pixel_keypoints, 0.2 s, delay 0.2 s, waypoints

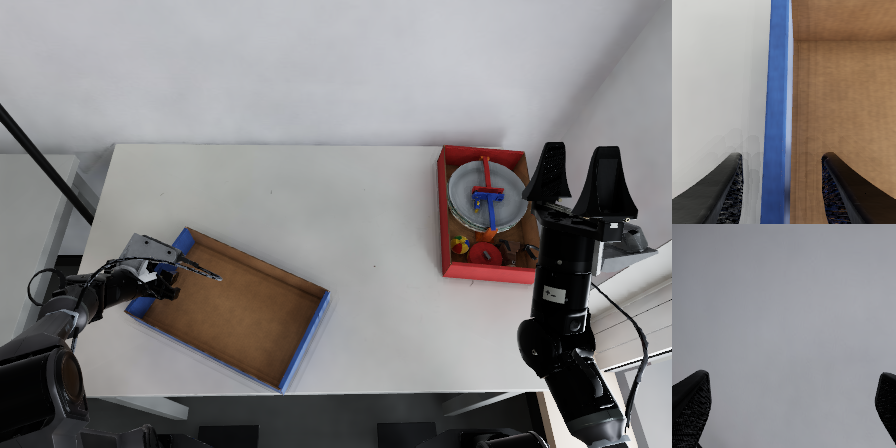R 260 -73 463, -1 -98 -21, -3 -21 98, 93. L -350 100 861, 15 -6 99, 92 38 -11, 45. Camera 850, 3 -48 -87

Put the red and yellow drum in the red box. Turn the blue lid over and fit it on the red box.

R719563499763415484703398494 L293596498338581500329576495
